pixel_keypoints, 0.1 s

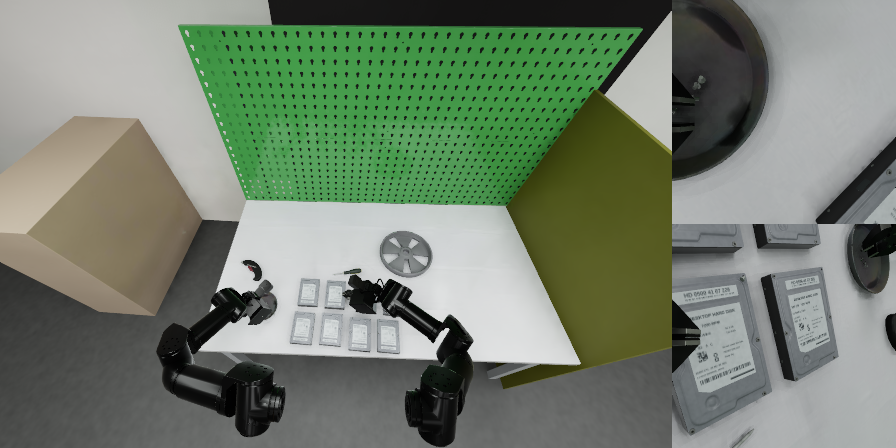R 46 342 1281, -69 24 69, 33 -75 58, 0. L -342 407 1293, 24 40 88, 71 55 -44, 12. Camera 1299, 0 -62 -79

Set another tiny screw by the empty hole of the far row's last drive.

R528603500509608500510603500 L419620506432627508430623503
